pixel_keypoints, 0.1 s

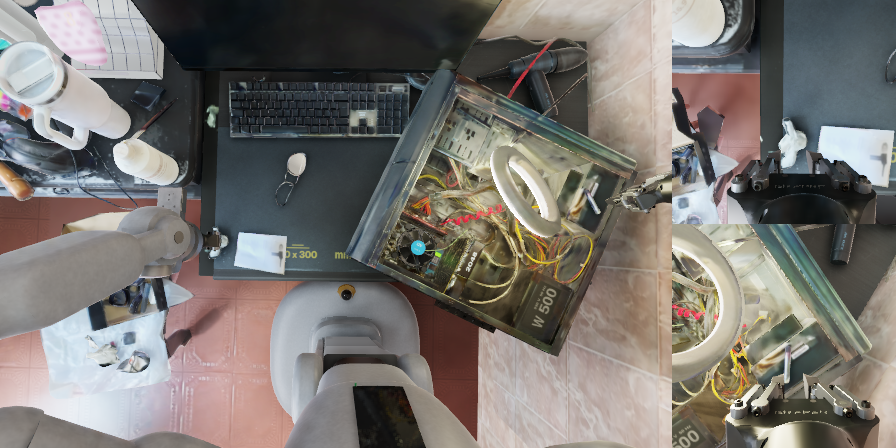R 527 -50 744, -2 5 100, 88 -47 4, 22. L -281 38 888, -2 5 100, 100 1 2, 31. Camera 971, 2 -5 -100

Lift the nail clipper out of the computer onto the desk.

R828448510766468508783455508 L358525500388526500363525500
